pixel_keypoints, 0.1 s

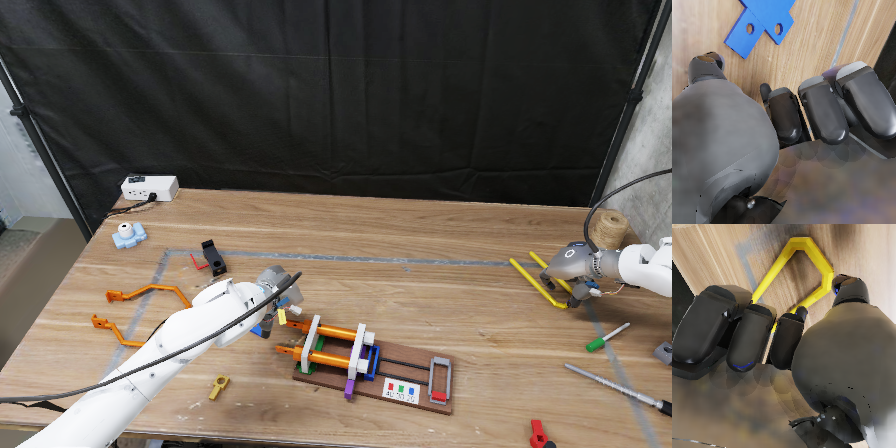R 510 157 1024, 44 53 73, 41 60 -69, 40, tips -75 -138 231, -72 -188 232, -31 -138 134, -12 -143 127, 7 -146 125. L -134 202 950, -46 52 72, 42 -59 69, 49, tips -56 142 221, -56 202 222, -18 147 127, 0 152 117, 17 159 112. Camera 836, 1 -75 -66

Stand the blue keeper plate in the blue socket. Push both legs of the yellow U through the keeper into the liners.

R723566500719591498736616502t500500500i500501500 L458610500444624502426664498t500500500i500500500r500500500
